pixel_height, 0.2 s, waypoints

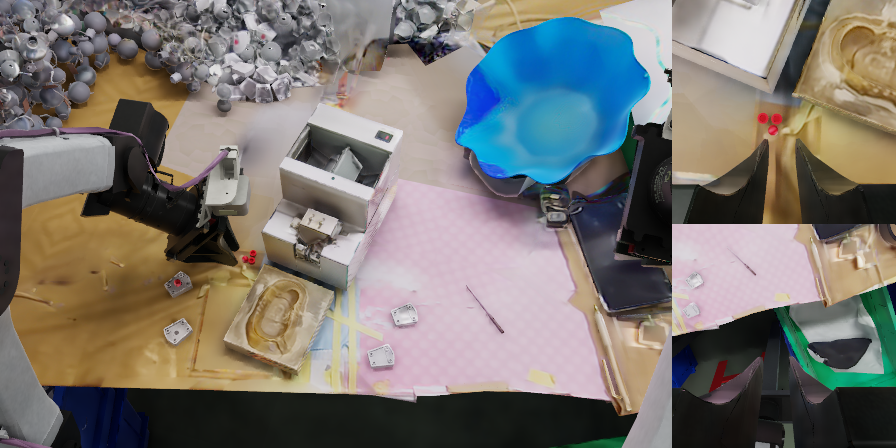R 254 487 288, 12 88 47, 96 1 -26, 19. L -138 766 446, 78 62 -3, -3 -1 -100, 20. Camera 802, 0 84 54, 100 0 0

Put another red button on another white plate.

R638247316500500499501 L234249036501500500501
